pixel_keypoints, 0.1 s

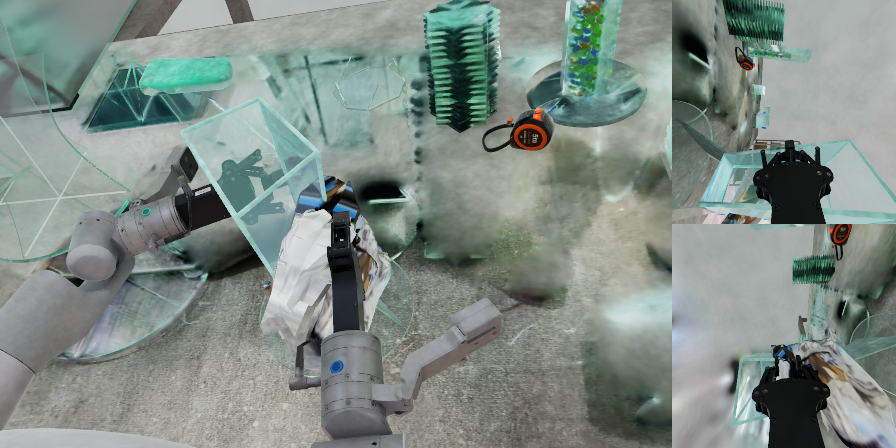R 10 12 644, -3 -76 65, 19 63 75, 30. L -73 -59 757, 94 -34 0, -27 -75 -60, 0. Camera 704, -20 -68 -71

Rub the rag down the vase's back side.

R532662489515510508518526473 L361473500445416499450434499
